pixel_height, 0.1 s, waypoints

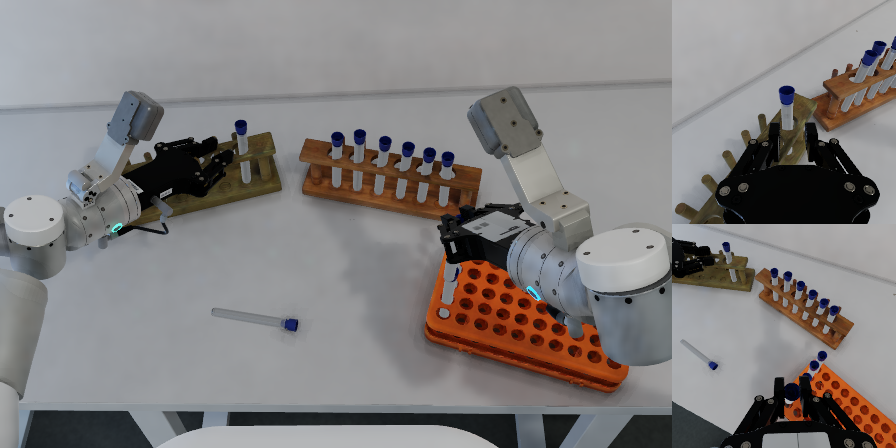R 103 636 433, -33 64 69, 90 -2 44, 14. L -172 762 627, 66 29 70, 73 0 -68, 23. Camera 878, -2 83 56, 100 3 0

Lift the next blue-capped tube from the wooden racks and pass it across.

R459219242500500500486 L216152115500500500501
